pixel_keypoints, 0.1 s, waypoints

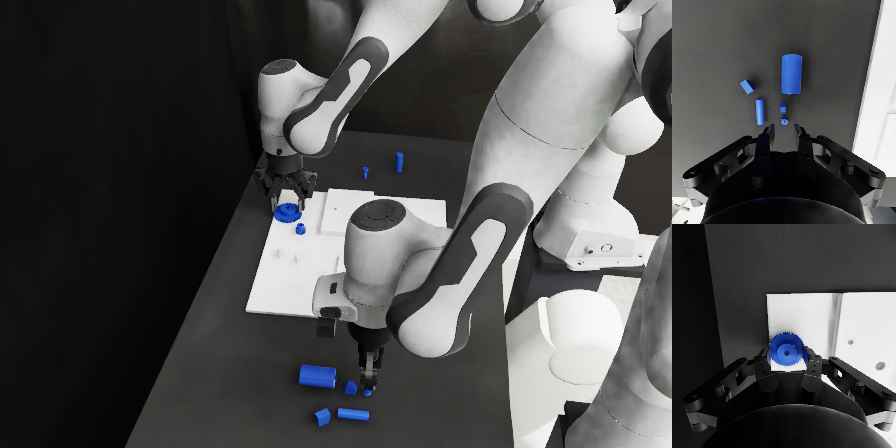R -108 -44 1369, 0 77 64, 99 7 -9, 50. L 55 238 993, 0 76 64, 11 -64 76, 32. Camera 880, 0 -77 -64

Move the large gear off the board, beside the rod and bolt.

R449404500437469500465472500 L536646499535698501533741497
